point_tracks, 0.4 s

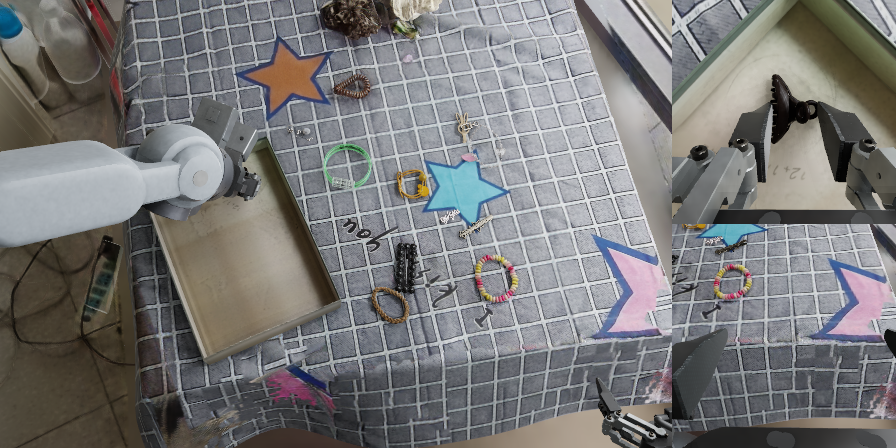R 366 184 813, -10 -53 84, 99 -9 6, 98. L -141 -66 1050, 14 0 99, 92 36 -13, 32. Camera 972, 0 -36 -93
0: (690.5, 455.5, 0.711)
1: (589.5, 379.9, 0.810)
2: (683.7, 369.6, 0.816)
10: (222.5, 176.7, 0.931)
11: (260.9, 187.7, 1.046)
12: (231.2, 176.2, 1.053)

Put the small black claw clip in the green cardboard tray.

0: (662.3, 436.8, 0.718)
1: (581.6, 366.9, 0.822)
2: (643.3, 361.3, 0.826)
10: (222.1, 174.6, 0.928)
11: (264.6, 187.2, 1.042)
12: (228.2, 173.2, 1.051)
